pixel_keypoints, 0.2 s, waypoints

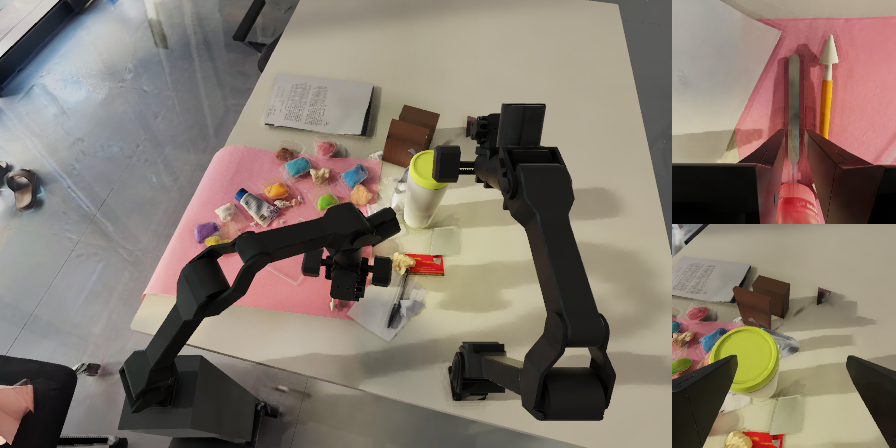R 263 -124 741, 1 -31 95, 100 0 -1, 86. L 24 125 889, 0 52 86, -99 -13 8, 15. Camera 856, 0 -51 -86

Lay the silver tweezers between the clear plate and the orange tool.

R662419500 L512550509502583508519586508
